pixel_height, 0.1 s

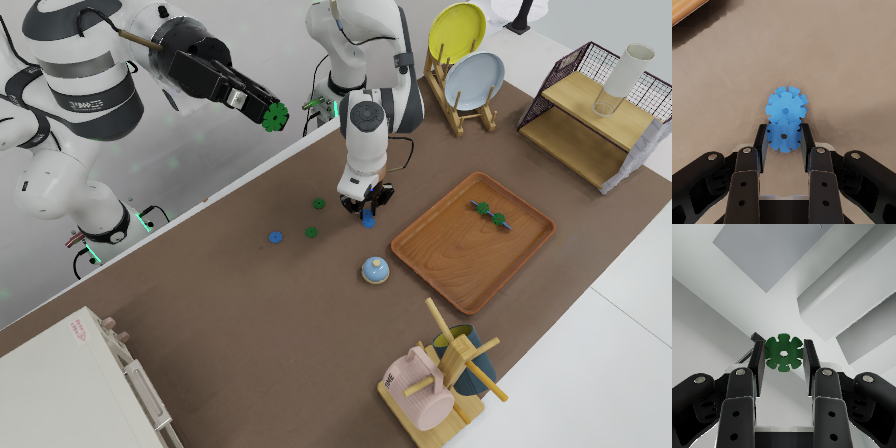R -75 321 354, 69 -6 -72, 54 71 46, 32. L 76 943 664, 5 100 2, -97 5 -25, 32. Camera 957, 0 83 55, 100 1 0

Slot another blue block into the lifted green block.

R268114636500500500468 L364206024498501505489
